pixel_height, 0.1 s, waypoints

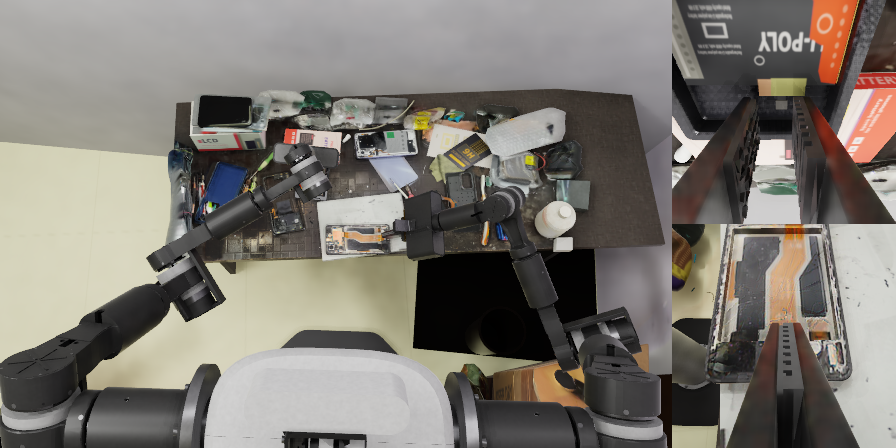R 115 1238 351, -71 71 0, 0 -1 100, 0. L -73 1238 556, 4 92 40, -99 0 11, 15. Camera 1280, -1 96 29, 100 1 0

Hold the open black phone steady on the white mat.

R389236039499500499500 L311157039501500500501
